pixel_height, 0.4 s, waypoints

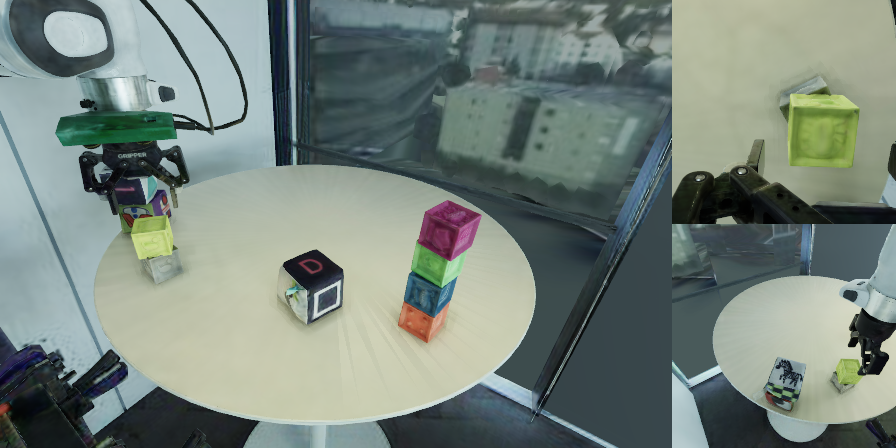R -316 291 544, 0 100 1, -94 0 -33, 88. Camera 429, 2 49 87, 100 -4 0

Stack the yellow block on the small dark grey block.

R142198161498499500499
